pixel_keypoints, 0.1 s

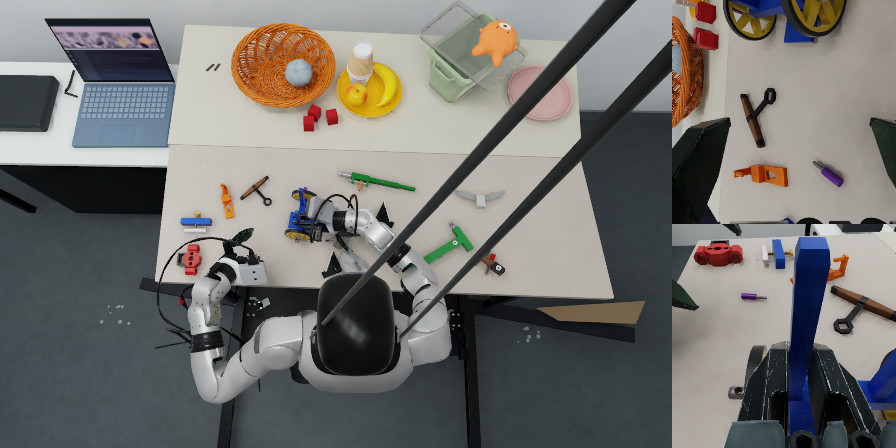R -95 -9 1023, -93 -2 37, 14 -94 31, 10. L -197 52 1001, 41 -52 75, 7 83 55, 81. Camera 1046, 1 -31 -95

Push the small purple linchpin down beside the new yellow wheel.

R508494501461499503462488500 L384583518424560509401507519
